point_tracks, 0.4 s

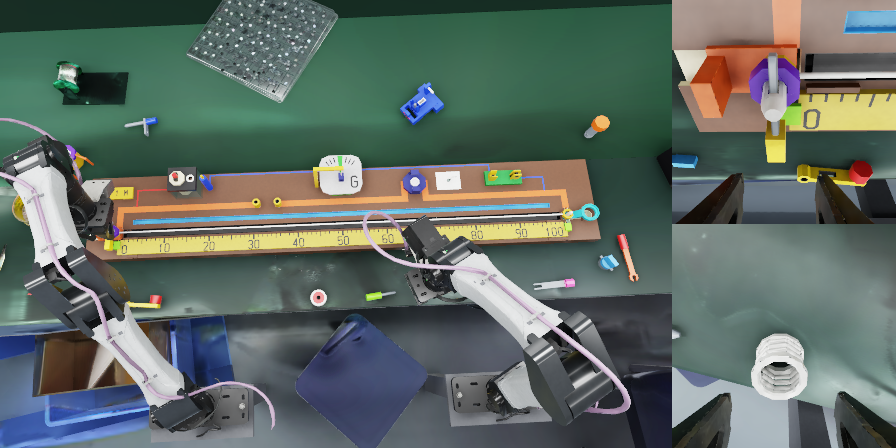R 199 132 1032, 2 29 96, 93 -37 10, 50. L -493 24 1015, 2 53 85, 100 -3 0, 33. Camera 1084, 0 -27 -96
0: (439.9, 274.7, 0.918)
1: (414.3, 291.8, 1.029)
2: (444.1, 279.4, 1.036)
10: (73.9, 203.1, 0.913)
11: (113.8, 235.0, 1.014)
12: (88.6, 235.7, 1.015)

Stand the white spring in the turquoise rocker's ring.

0: (435.6, 278.0, 0.949)
1: (411.1, 293.5, 1.061)
2: (440.6, 282.1, 1.067)
10: (73.8, 203.0, 0.913)
11: (113.8, 234.9, 1.014)
12: (88.5, 235.6, 1.015)
